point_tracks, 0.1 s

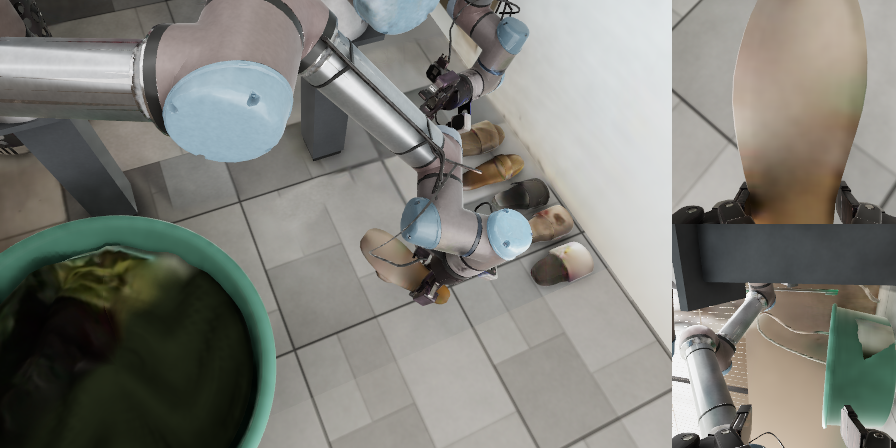R 178 -257 981, -73 42 -54, -29 52 80, 73. L 188 127 961, -27 38 89, 49 -74 46, 67. Camera 1003, 7 -44 -90
0: (447.2, 95.0, 1.045)
1: (424.9, 93.5, 0.943)
2: (406.7, 123.7, 1.018)
10: (449.3, 266.0, 0.855)
11: (429.6, 266.3, 0.982)
12: (413.8, 298.3, 0.941)

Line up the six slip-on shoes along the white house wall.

0: (447.3, 94.8, 1.045)
1: (424.9, 93.5, 0.944)
2: (406.8, 123.7, 1.018)
10: (449.1, 265.6, 0.854)
11: (426.4, 272.7, 0.972)
12: (417.8, 290.4, 0.950)
